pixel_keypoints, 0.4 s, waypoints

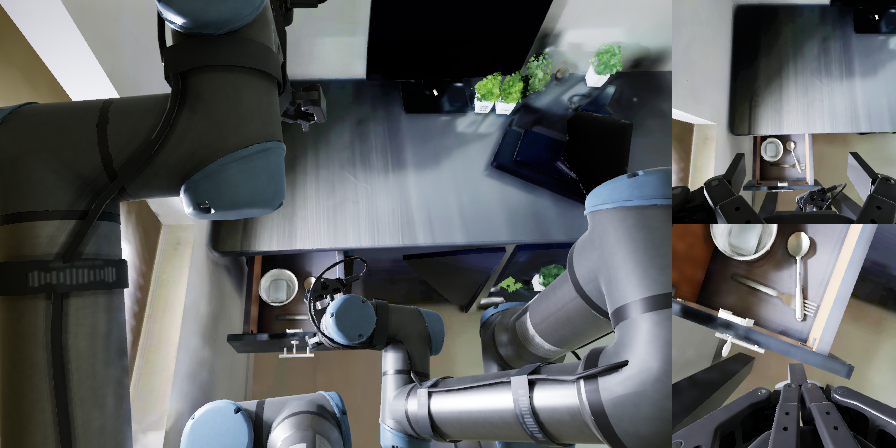R -9 249 940, -11 33 94, 92 -32 21, 0. L -89 -138 585, -1 8 100, 100 -3 1, 87. Camera 1146, -1 -49 -87

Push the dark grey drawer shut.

R513693562499695555504692554 L422302500475352500399355500
